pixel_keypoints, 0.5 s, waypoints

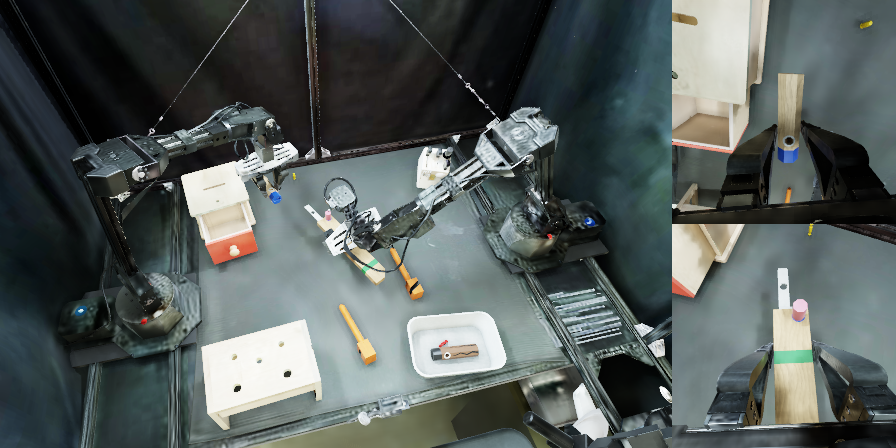R -2 17 1044, -46 -5 89, 78 -50 37, 41. L -165 -84 1048, -6 60 80, 82 -42 38, 25. Camera 905, -1 -61 -79

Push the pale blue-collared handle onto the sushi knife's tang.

R524516498493517501507504496 L452405549455445546449450556
